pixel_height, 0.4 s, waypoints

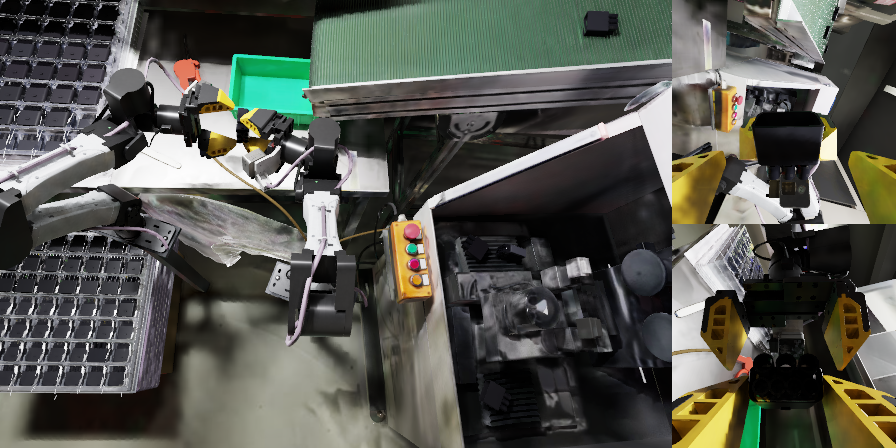R -113 717 442, -91 6 42, 6 -96 26, 50. L -149 719 455, 100 8 0, 7 -97 25, 93. Camera 956, 9 94 33, 100 -10 0

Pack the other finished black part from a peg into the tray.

R247131239500500500458 L238123233499496501501
